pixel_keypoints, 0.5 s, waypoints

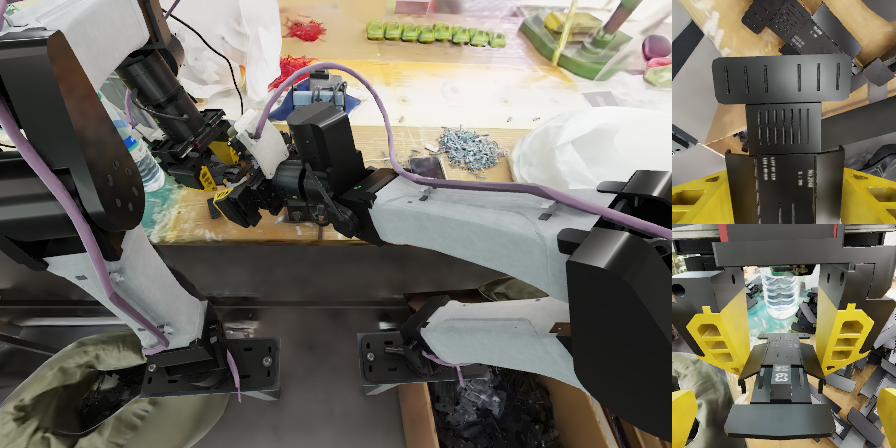R -147 -77 494, -86 -15 49, 42 -76 49, 94. L -190 -82 518, 28 62 73, 42 -76 49, 49. Camera 1272, 3 -52 -85

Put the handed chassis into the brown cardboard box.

R467436496383466495425390495 L337329500389418481379434521
